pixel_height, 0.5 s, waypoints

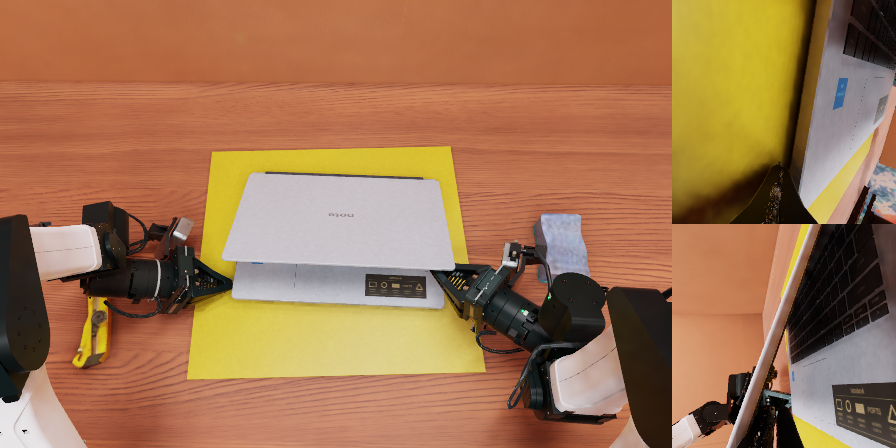R 141 666 279, -74 20 65, 17 98 -11, 0. L -178 739 287, 82 55 15, 53 -84 13, 0. Camera 753, -1 88 47, 100 1 0

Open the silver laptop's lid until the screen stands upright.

R439266098503505502500 L214271044505495495500
